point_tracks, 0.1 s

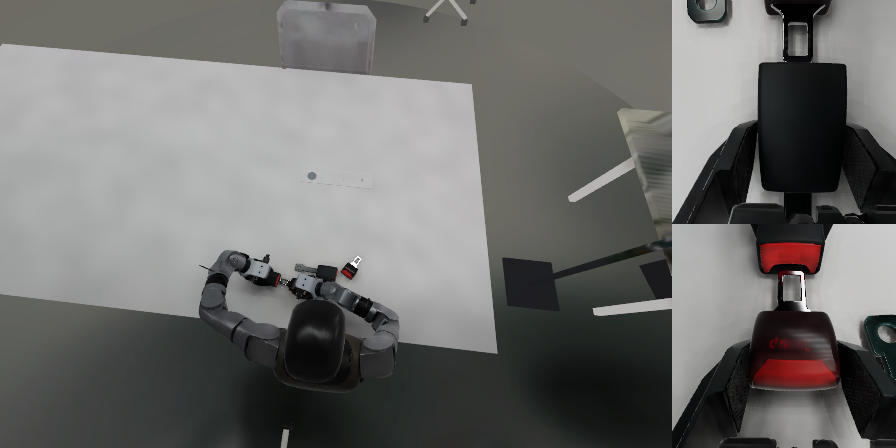R -139 222 1042, -79 1 62, 29 -88 37, 50. L -243 194 1050, 54 46 70, -28 89 -37, 49. Camera 1066, 1 -38 -93
0: (322.5, 290.4, 0.968)
1: (293.9, 295.4, 1.029)
2: (300.4, 276.6, 1.055)
10: (243.4, 265.7, 0.966)
11: (265.2, 286.9, 1.037)
12: (272.2, 268.6, 1.063)

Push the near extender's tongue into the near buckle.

0: (317.4, 289.3, 0.970)
1: (291.2, 288.8, 1.039)
2: (293.8, 281.3, 1.049)
10: (243.4, 265.7, 0.966)
11: (267.4, 281.1, 1.045)
12: (270.1, 274.2, 1.055)
